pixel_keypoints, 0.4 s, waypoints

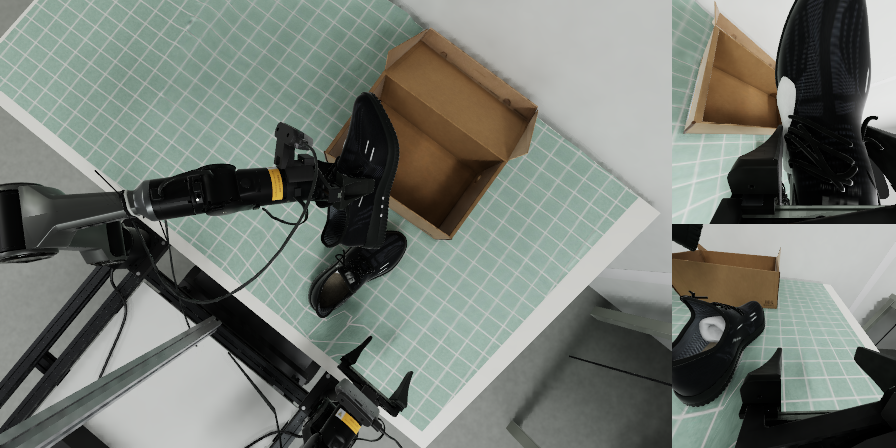R 108 281 742, 61 -65 46, 77 63 -14, 100. L 29 -78 600, 89 -13 44, 45 38 -81, 85. Camera 861, 0 -6 -100

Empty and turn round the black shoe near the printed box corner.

R522775443528666459572723485 L470406460553385417539376384
